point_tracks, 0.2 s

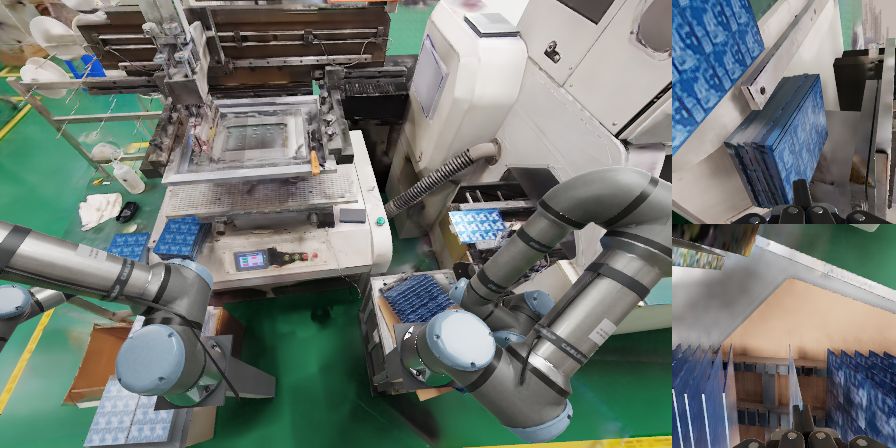R 487 349 998, -23 43 87, 48 83 -28, 2. L -726 128 905, 45 -39 80, 24 -81 -53, 0. Camera 998, 2 -56 -83
0: (490.0, 312.9, 0.893)
1: (464.7, 314.6, 1.001)
2: (468.2, 320.0, 0.995)
10: (78.5, 281.6, 0.809)
11: (121.3, 259.5, 0.900)
12: (122.4, 263.8, 0.910)

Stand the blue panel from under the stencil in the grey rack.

0: (490.9, 314.2, 0.891)
1: (465.2, 315.5, 0.999)
2: (468.5, 320.5, 0.994)
10: (78.5, 281.6, 0.809)
11: (121.3, 259.5, 0.900)
12: (122.4, 263.8, 0.911)
